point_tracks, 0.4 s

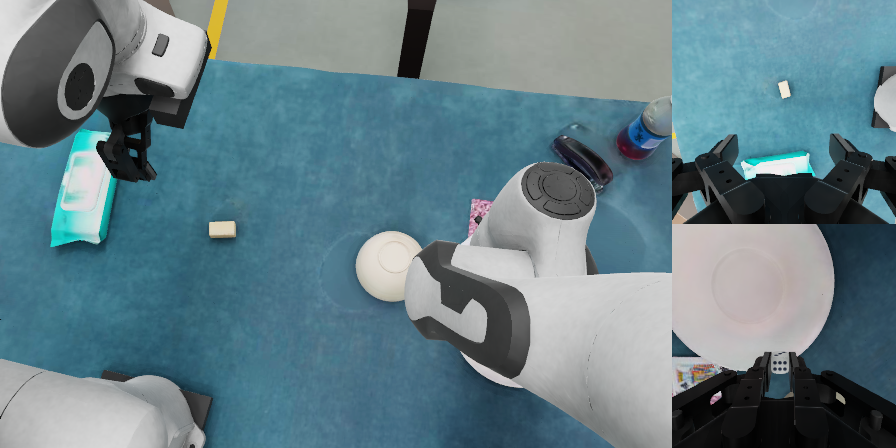R 205 96 830, -2 39 92, -77 58 -26, 17. L -204 -99 649, 0 34 94, -21 92 -33, 85. Camera 891, 0 -32 -95
0: (496.9, 262.0, 0.720)
1: (483.0, 281.3, 0.835)
2: (465.5, 296.5, 0.825)
10: (122.7, 78.4, 0.536)
11: (144.6, 179.1, 0.632)
12: (173.3, 100.2, 0.666)

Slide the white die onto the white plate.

0: (540.0, 286.7, 0.721)
1: (517.4, 305.3, 0.834)
2: (506.1, 311.7, 0.830)
